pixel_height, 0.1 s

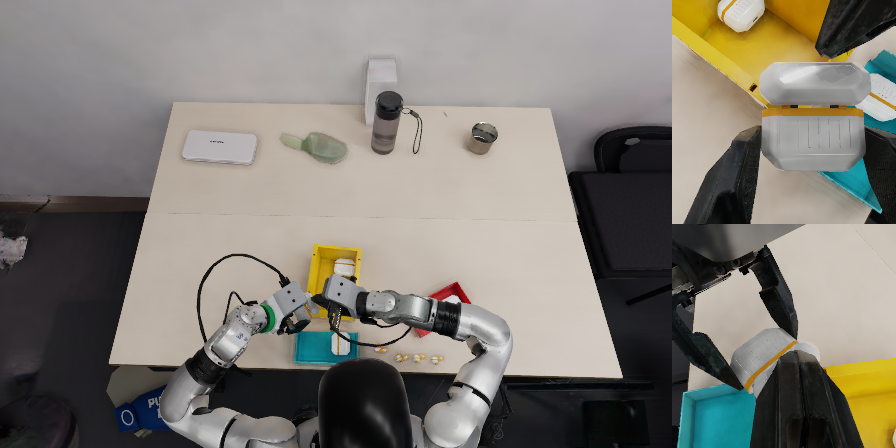R -50 845 224, -88 43 20, 24 3 97, 0. L -82 886 208, 57 76 31, 51 -3 -86, 54. Camera 998, 0 90 43, 100 1 0

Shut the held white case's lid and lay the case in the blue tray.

R315299152 L300307118504499500487
